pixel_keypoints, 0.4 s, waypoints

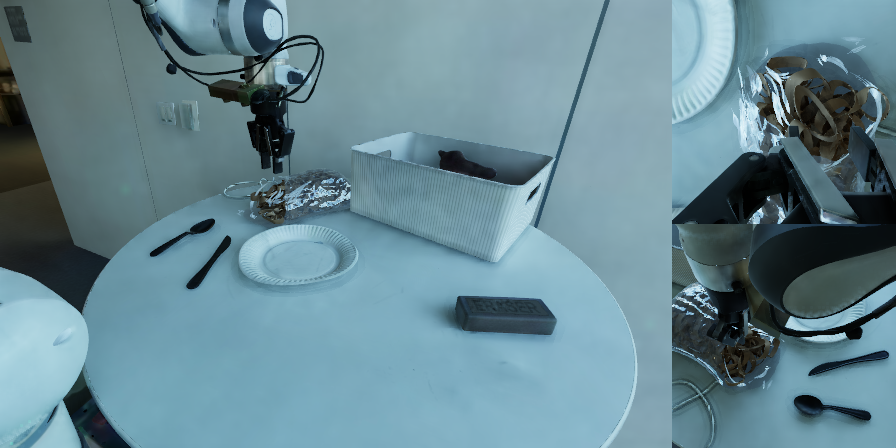R -144 -130 775, -3 90 44, -71 -33 62, 40. Camera 354, 3 -90 -44

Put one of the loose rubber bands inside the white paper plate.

R434355522444438524429430516
